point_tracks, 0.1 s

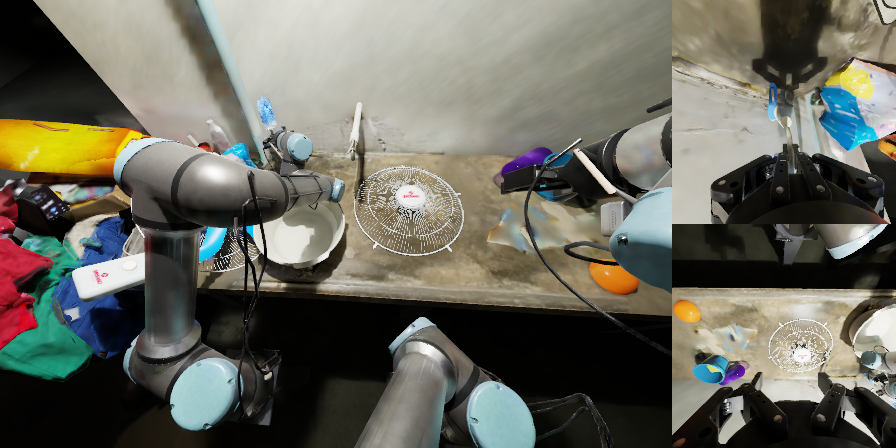R 356 -64 429, 6 5 100, -100 -4 6, 88. L -252 -351 938, -48 -40 78, -84 45 -29, 10. Camera 772, -5 -51 -86
0: (597.4, 171.5, 0.309)
1: (558.7, 190.6, 0.425)
2: (498.0, 188.7, 0.432)
10: (282.9, 140.8, 0.844)
11: (270.6, 138.7, 0.934)
12: (277.5, 136.2, 0.943)

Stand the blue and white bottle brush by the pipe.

10: (282.5, 140.7, 0.847)
11: (271.5, 138.2, 0.939)
12: (276.1, 136.5, 0.945)
